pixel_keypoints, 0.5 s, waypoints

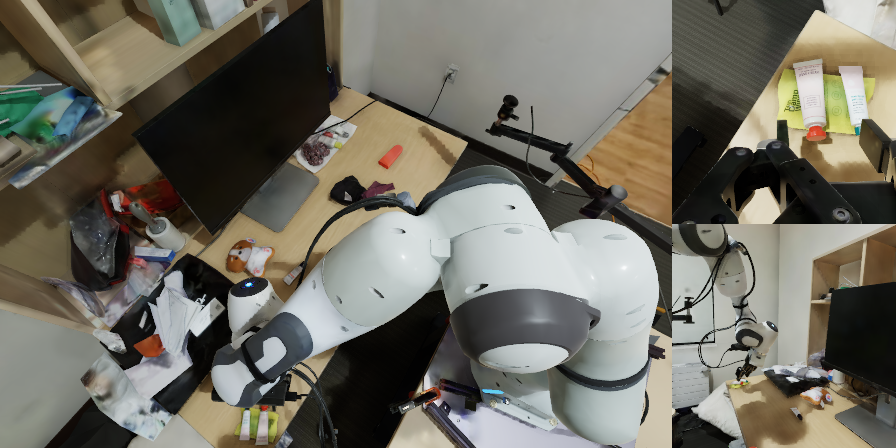R -172 417 748, -4 89 45, -100 -5 1, 56. Camera 921, 0 -47 -88

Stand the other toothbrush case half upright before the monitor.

R471584559481654546443627570
